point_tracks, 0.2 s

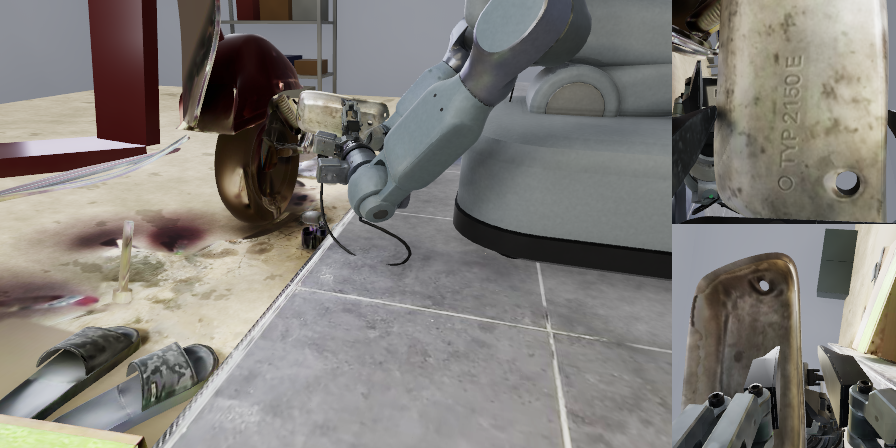R -17 -210 1109, -57 13 -81, -22 93 30, 26. L 8 -233 1051, -20 -60 77, 13 -80 -59, 97. Camera 578, 1 -92 -39
0: (356.0, 136.2, 1.206)
1: (330.8, 125.3, 1.102)
2: (326.6, 144.6, 1.116)
10: (351.7, 145.3, 0.958)
11: (343.2, 94.7, 1.016)
12: (336.3, 143.4, 1.086)

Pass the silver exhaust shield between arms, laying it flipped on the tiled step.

0: (354.6, 136.5, 1.202)
1: (329.3, 126.0, 1.097)
2: (325.1, 144.9, 1.111)
10: (351.7, 145.3, 0.958)
11: (342.9, 96.9, 1.019)
12: (336.6, 141.4, 1.083)
